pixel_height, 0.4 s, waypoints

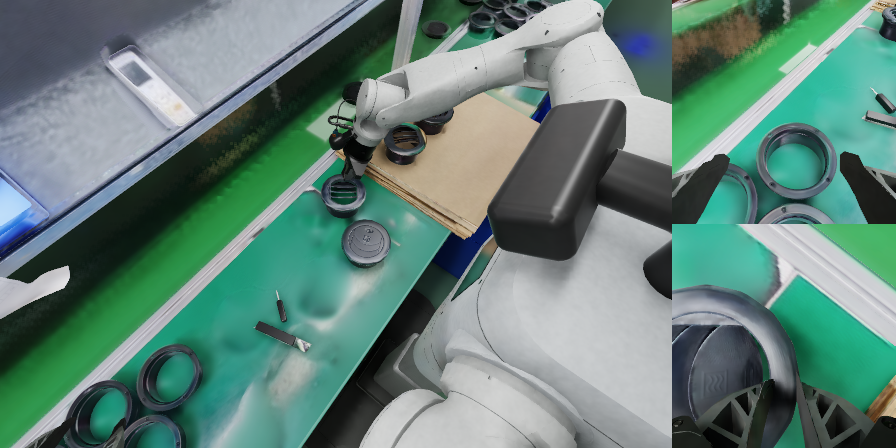R 27 694 537, -28 96 -1, 0 1 100, 18. L -360 553 -38, 1 64 77, 100 0 -1, 82. Camera 755, 0 87 48, 100 0 0

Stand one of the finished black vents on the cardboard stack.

R347169089500500500482 L093425202500500500501
